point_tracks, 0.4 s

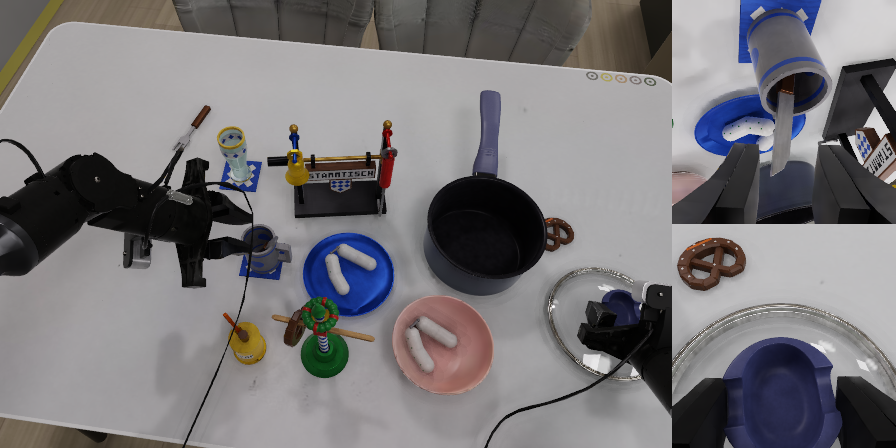R 386 123 676, 11 -32 94, 99 14 -7, 50. L -126 12 650, 54 19 82, -4 -97 24, 25. Camera 698, 0 -50 -87
0: (666.4, 367.2, 0.563)
1: (594.4, 311.1, 0.678)
2: (647.5, 319.2, 0.674)
10: (164.0, 215.1, 0.551)
11: (239.7, 217.0, 0.655)
12: (239.4, 250.3, 0.644)

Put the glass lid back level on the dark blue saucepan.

0: (667.5, 365.5, 0.562)
1: (611.5, 311.3, 0.675)
2: (632.6, 314.5, 0.673)
10: (164.1, 214.9, 0.551)
11: (239.8, 216.9, 0.655)
12: (239.5, 250.3, 0.644)
